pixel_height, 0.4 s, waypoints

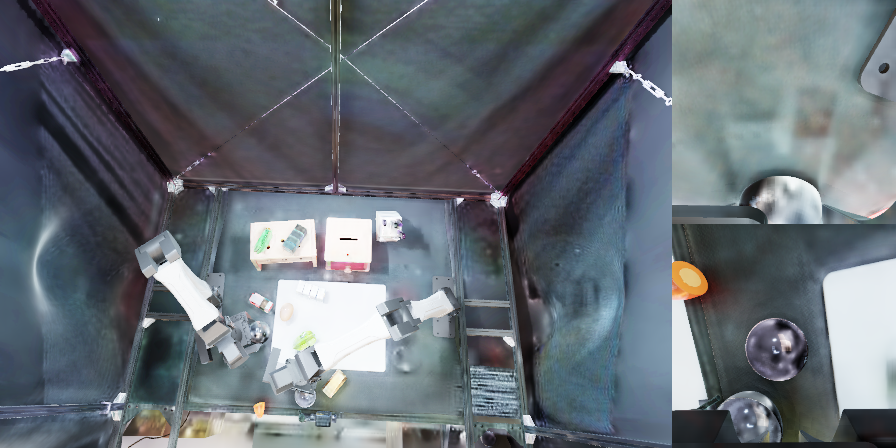R -75 1310 32, -21 97 -14, 21 18 96, 26. L -252 1326 183, 12 99 6, -36 -1 93, 73. Camera 1345, 0 92 39, 100 0 0

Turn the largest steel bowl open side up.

R311384064498500502501 L256333014499500499501
